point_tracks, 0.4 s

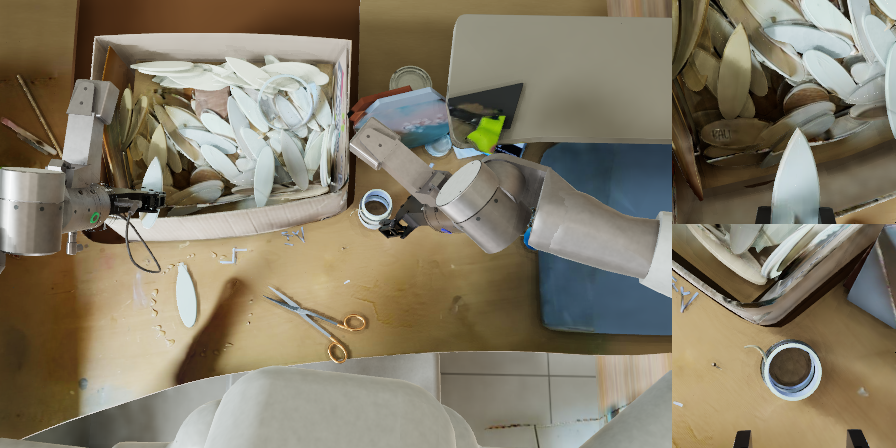R 94 -22 978, -26 0 97, 66 -73 17, 57. L -262 -37 945, 22 -9 97, 97 11 -21, 28. Camera 1080, 0 -23 -97
0: (434.5, 206.9, 0.862)
1: (384.0, 228.4, 0.972)
2: (418.4, 189.2, 0.985)
10: (99.0, 202.3, 0.829)
11: (163.4, 198.9, 0.940)
12: (131.8, 195.5, 0.951)

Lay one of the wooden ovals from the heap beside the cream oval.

0: (434.4, 207.0, 0.862)
1: (383.6, 228.8, 0.971)
2: (418.6, 189.0, 0.985)
10: (51.6, 262.4, 0.811)
11: (123.3, 271.4, 0.919)
12: (100.0, 266.7, 0.930)
